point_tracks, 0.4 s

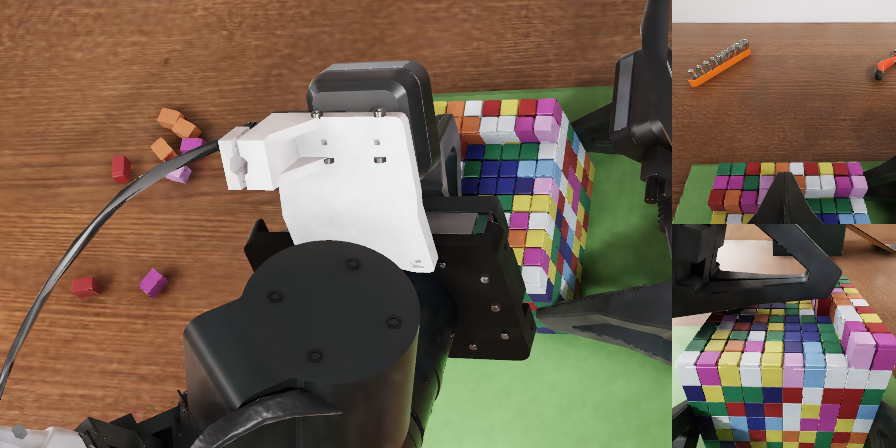R 105 1 757, -86 7 51, 16 -91 38, 81. L 45 -34 737, 28 -73 63, 91 0 -41, 0. Camera 698, -37 -41 -83
0: (864.7, 206.7, 0.697)
1: (568.7, 336.3, 0.738)
2: (593.1, 122.2, 0.777)
10: (365.2, 367.2, 0.661)
11: (466.6, 143.1, 0.733)
12: (421.5, 143.8, 0.741)

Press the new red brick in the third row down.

0: (864.7, 206.2, 0.696)
1: (568.8, 333.3, 0.738)
2: (592.9, 124.0, 0.776)
10: (335.9, 340.0, 0.639)
11: (442.0, 100.0, 0.705)
12: (396.2, 102.4, 0.714)
